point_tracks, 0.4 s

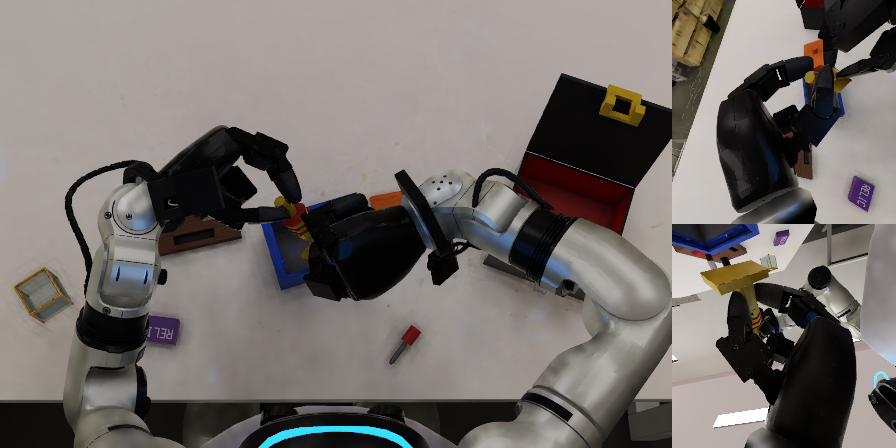R -16 15 811, -63 -28 73, -56 81 -17, 11, tips 6 76 128, 5 95 124, -40 44 61. L -49 -18 771, 85 49 18, -43 85 -29, 10, tips -1 -79 128, -1 -93 130, -41 -42 56. Camera 874, -1 -34 -94
0: (399.0, 275.8, 0.724)
1: (329.1, 226.3, 0.813)
2: (312.3, 250.2, 0.808)
3: (0.006, 0.076, 0.128)
4: (0.005, 0.095, 0.124)
5: (-0.040, 0.044, 0.061)
10: (180.6, 145.1, 0.749)
11: (280.1, 219.3, 0.767)
12: (293.8, 193.5, 0.776)
13: (-0.001, -0.079, 0.128)
14: (-0.001, -0.093, 0.130)
15: (-0.041, -0.042, 0.056)

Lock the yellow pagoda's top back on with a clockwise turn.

0: (399.0, 275.6, 0.724)
1: (327.2, 229.5, 0.814)
2: (316.3, 244.8, 0.810)
4: (0.005, 0.096, 0.125)
10: (177.5, 145.4, 0.751)
11: (279.6, 214.2, 0.772)
12: (288.3, 197.2, 0.778)
